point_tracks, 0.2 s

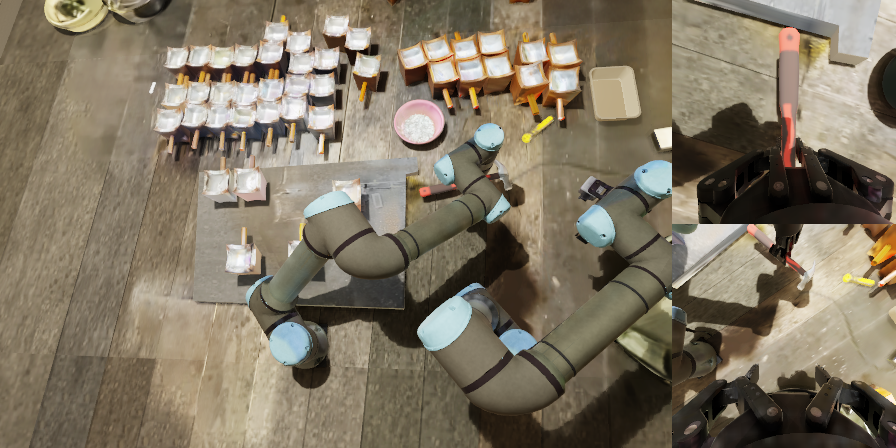R 663 0 1118, 14 27 95, 66 -74 11, 88. L 451 -142 1430, 14 28 95, -18 -94 30, 25. Camera 1441, -14 -27 -95
0: (612.2, 210.1, 1.004)
1: (578.2, 239.3, 1.112)
2: (602.8, 208.7, 1.124)
10: (477.5, 166.6, 1.316)
11: (469.5, 175.1, 1.436)
12: (473.2, 187.4, 1.423)

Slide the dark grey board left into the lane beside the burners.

0: (612.2, 210.0, 1.004)
1: (578.2, 239.3, 1.112)
2: (602.7, 208.6, 1.124)
10: (476.5, 168.5, 1.332)
11: (469.7, 180.1, 1.449)
12: (471.3, 185.6, 1.442)
